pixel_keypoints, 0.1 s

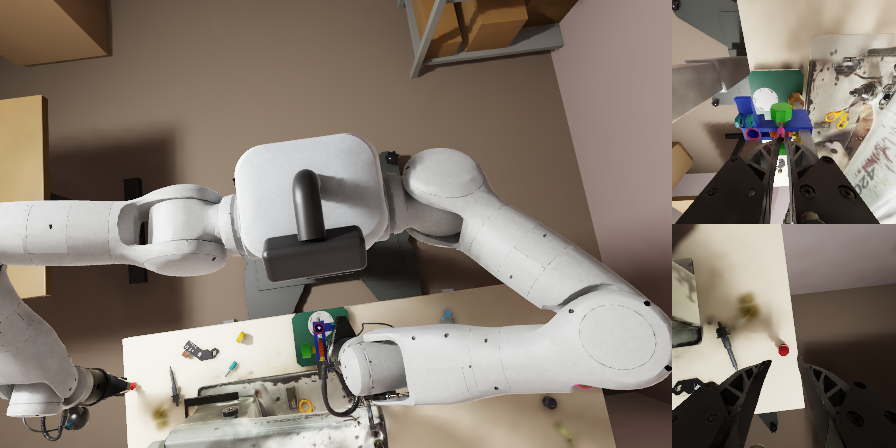R -523 394 923, 1 41 91, -100 2 1, 38. L -11 274 841, -32 21 93, 11 98 -18, 8. Camera 1047, 0 -16 -99

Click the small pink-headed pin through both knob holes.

R253744500 L514695506496694506494679504
